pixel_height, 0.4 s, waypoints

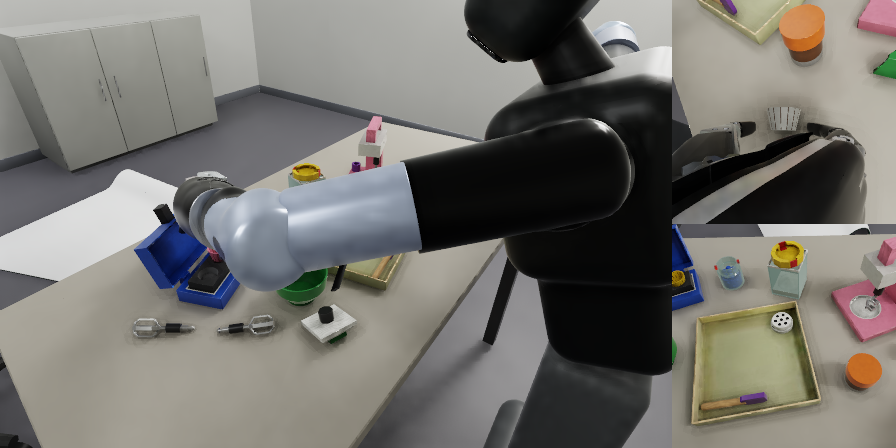R 292 464 791, -60 69 -40, -32 25 92, 51, tips 1 10 146, -9 78 134, -10 40 76, -28 43 76, -45 48 72. L -211 438 570, 1 100 0, -51 0 86, 33, tips -21 15 141, -11 65 127, 0 49 79, 16 48 69, 34 54 70. Camera 496, 0 56 83, 100 0 0

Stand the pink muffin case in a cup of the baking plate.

R465198032500500500506t500501500i500500500r500500500 L219251052500500500467i500500500
